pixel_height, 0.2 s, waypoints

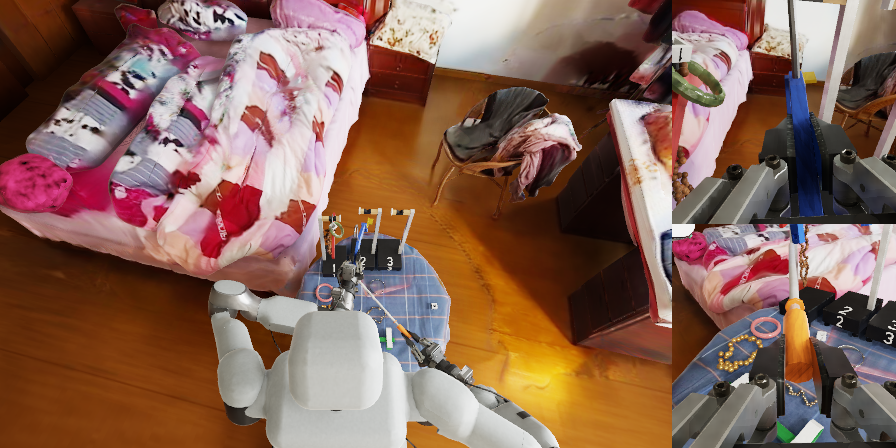R 218 1211 325, -62 25 74, 78 5 63, 18. L 61 1144 607, 25 15 96, 96 -16 -23, 10. Camera 1442, -1 84 54, 100 1 0

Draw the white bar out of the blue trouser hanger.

R405333233501500501482 L356246297498500499490
